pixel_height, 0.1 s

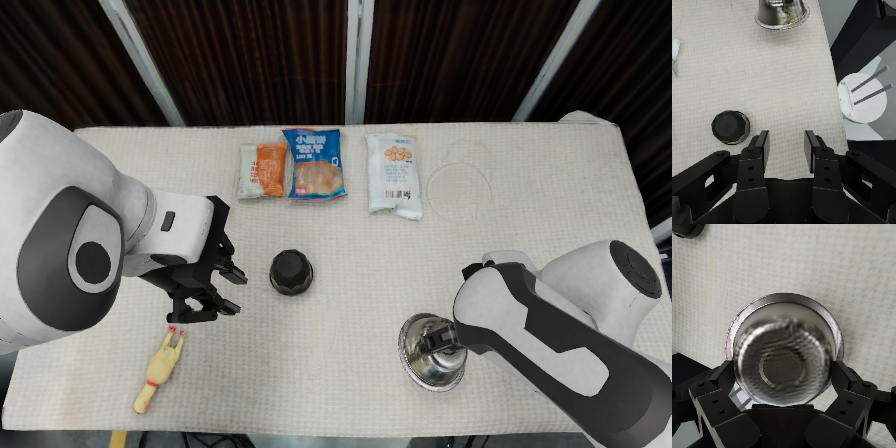R 184 763 127, -38 92 -9, 90 39 18, 83. L -130 609 171, 41 91 -11, -15 -5 -99, 32. Camera 883, 1 92 40, 100 -1 0

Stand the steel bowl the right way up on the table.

R451330143496501524489 L264271256495502475501
